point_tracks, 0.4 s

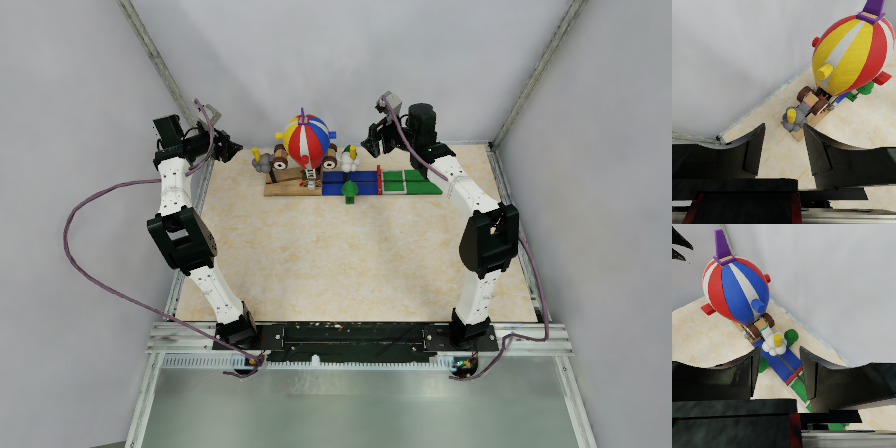R 104 -261 931, -67 -45 58, 70 -64 32, 60. L -319 -255 967, 65 -49 58, 74 60 -31, 59. Camera 972, -4 -49 -87
0: (402.8, 149.4, 0.861)
1: (361.7, 144.2, 0.918)
2: (379.4, 129.6, 0.943)
10: (198.5, 156.0, 0.897)
11: (241.6, 148.6, 0.955)
12: (225.4, 135.5, 0.980)

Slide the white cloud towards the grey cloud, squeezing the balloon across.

0: (402.9, 152.3, 0.871)
1: (362.6, 148.7, 0.932)
2: (379.8, 134.3, 0.958)
10: (198.2, 158.1, 0.892)
11: (242.3, 151.9, 0.947)
12: (227.1, 138.9, 0.976)
